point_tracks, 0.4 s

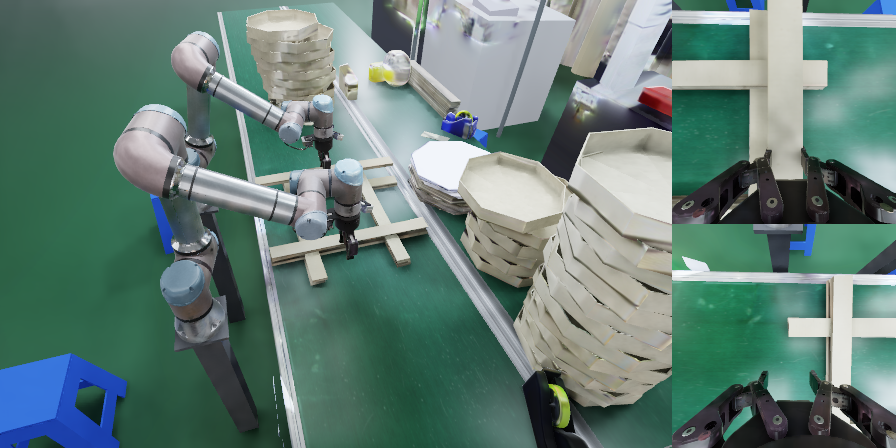R 34 79 1190, 1 72 70, -27 -67 69, 68. L -49 -234 1609, 1 72 69, -26 -67 70, 45. Camera 1047, -1 -72 -69
0: (347.3, 221.8, 1.106)
1: (350.8, 259.1, 1.160)
2: (342.8, 239.3, 1.220)
10: (323.8, 145.5, 1.526)
11: (322.8, 165.4, 1.632)
12: (326.4, 174.0, 1.586)

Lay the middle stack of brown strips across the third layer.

0: (344.8, 231.1, 1.068)
1: (348.5, 269.3, 1.121)
2: (340.4, 248.4, 1.182)
10: (328.0, 160.7, 1.513)
11: (327.8, 182.6, 1.605)
12: (329.3, 186.0, 1.587)
